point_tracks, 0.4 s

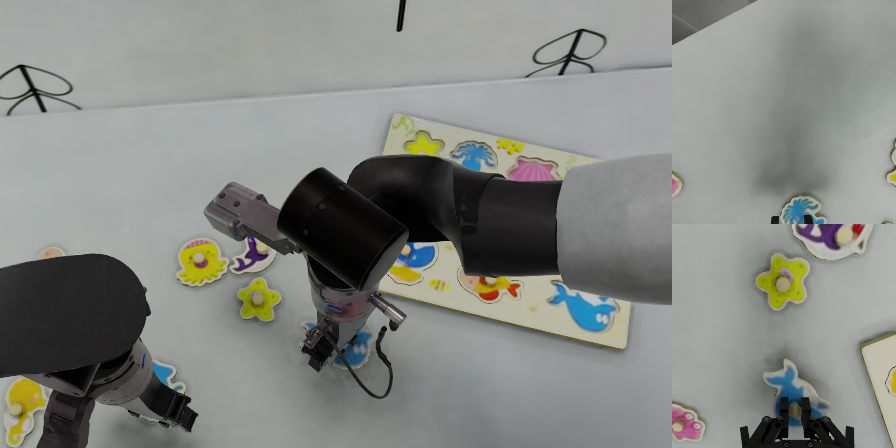R 6 117 830, 0 44 90, 63 -70 34, 11. L -175 176 790, 0 44 90, -94 -30 14, 24. Camera 847, 0 -44 -90
0: (343.0, 298.3, 0.722)
1: (331.7, 353.0, 0.825)
2: (351.5, 329.7, 0.835)
10: (122.5, 375.6, 0.682)
11: (130.0, 402.5, 0.794)
12: (172.3, 417.9, 0.787)

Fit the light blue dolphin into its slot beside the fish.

0: (374.3, 291.3, 0.723)
1: (362.3, 342.2, 0.827)
2: (375.1, 327.6, 0.834)
10: (122.4, 375.7, 0.682)
11: (130.0, 402.6, 0.794)
12: (172.2, 418.0, 0.787)
